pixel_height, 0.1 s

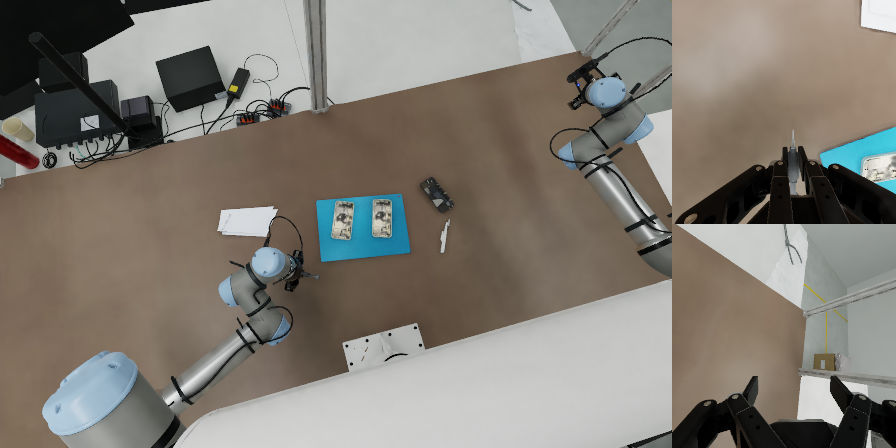R 869 1070 792, 45 70 55, 67 -67 31, 88. L -105 1260 208, 18 98 6, 23 -10 97, 16. Camera 1337, 1 96 29, 100 -1 0

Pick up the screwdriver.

L318251100499470467484
